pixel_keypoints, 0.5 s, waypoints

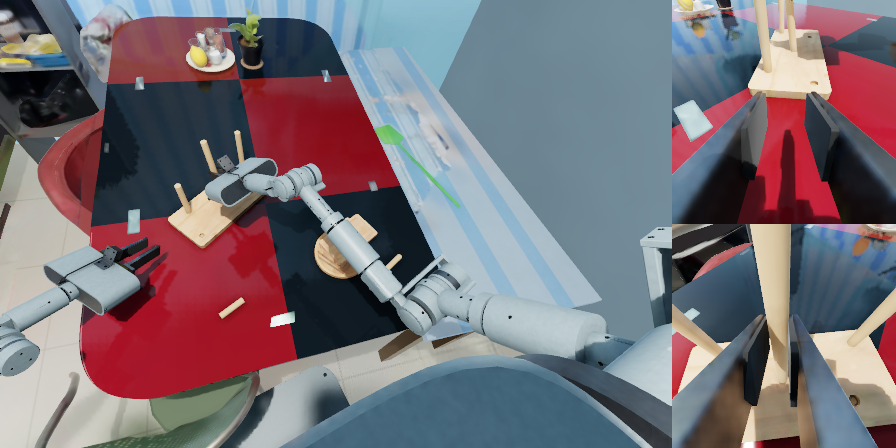R -315 -130 850, -69 -19 70, 65 -59 48, 14. L -452 59 772, 37 -40 84, 86 48 -14, 30. Base. Head -29 60. Camera 812, 14 -52 -84

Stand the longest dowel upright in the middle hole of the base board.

R409445513382435508388429500 L266576500323545499305528501 E501500
